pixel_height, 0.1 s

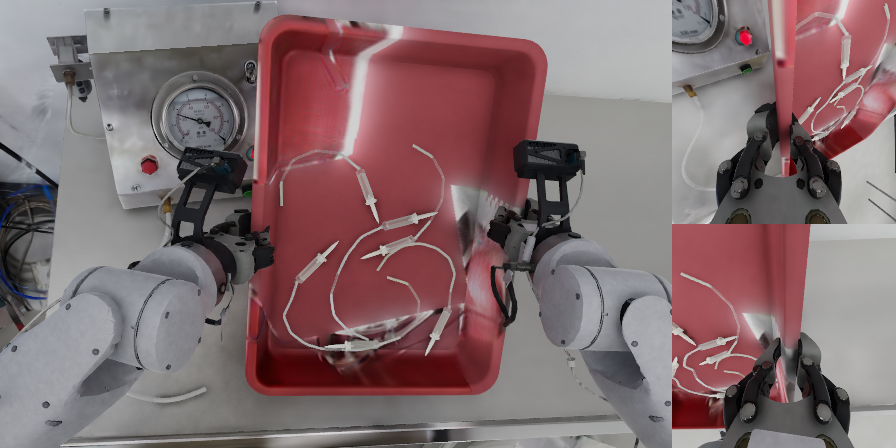R 343 651 217, 3 78 63, 100 -3 -2, 14. L 17 670 180, 44 74 52, 90 -38 -22, 3. Camera 862, 16 95 28, 99 -17 0

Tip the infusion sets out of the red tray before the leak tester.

R473202225509498500486 L213225204509497499497
